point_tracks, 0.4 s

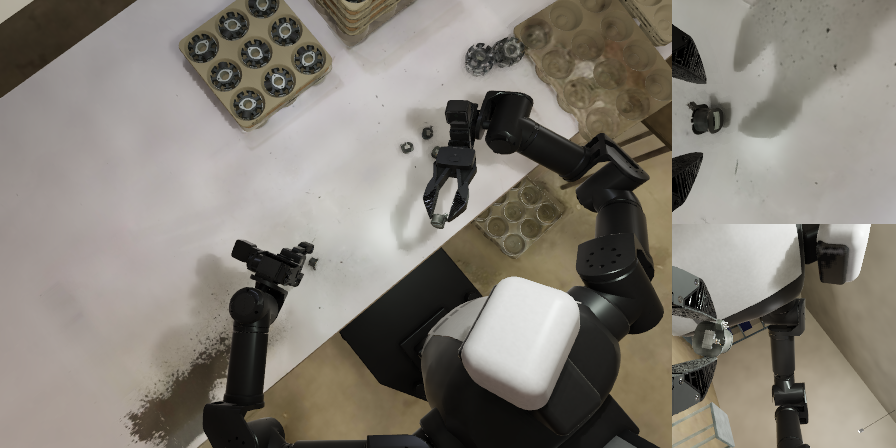R 226 -18 821, -35 88 -32, -87 -18 46, 34. L -85 111 1082, 23 4 97, 36 -93 -5, 64. Camera 1141, 0 -11 -99
0: (454.2, 169.4, 0.859)
1: (453.2, 217.9, 0.809)
2: (428.2, 213.7, 0.834)
10: (291.7, 266.0, 0.966)
11: (311.4, 249.3, 1.080)
12: (300.8, 276.5, 1.085)

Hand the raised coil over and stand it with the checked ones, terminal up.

0: (441.9, 172.1, 0.902)
1: (427.8, 220.9, 0.908)
2: (419.9, 218.1, 0.916)
10: (291.8, 266.0, 0.966)
11: (311.4, 249.3, 1.081)
12: (300.9, 276.7, 1.085)
